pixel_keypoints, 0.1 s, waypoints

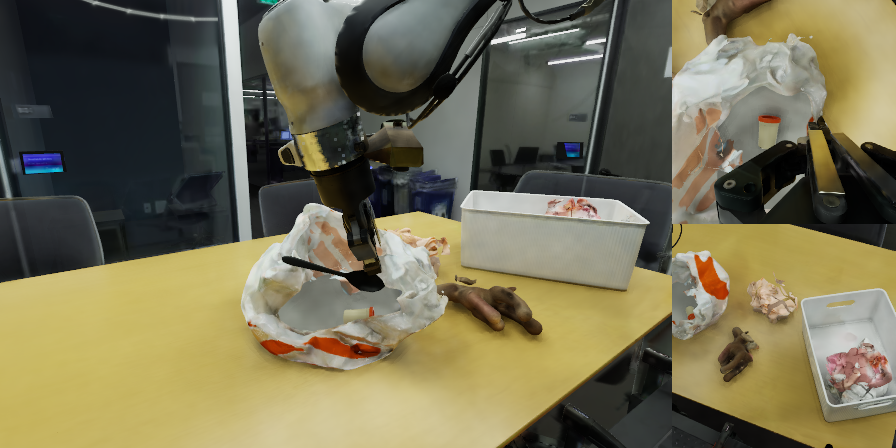R 53 60 531, 30 86 42, -5 45 -89, 0. Camera 351, 0 -97 -26

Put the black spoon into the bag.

R508495552531590543531600552
